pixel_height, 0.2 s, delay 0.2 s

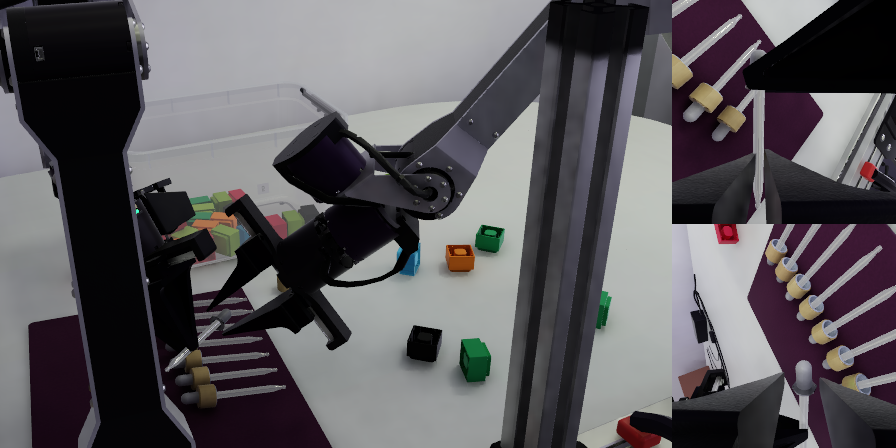R -106 433 651, -77 63 6, 60 75 -28, 24. L -139 432 606, 45 87 -21, 79 -49 -37, 5. Camera 518, 0 46 89, 100 0 0

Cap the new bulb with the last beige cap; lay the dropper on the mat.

R229313085501502500502 L181343086501501501495
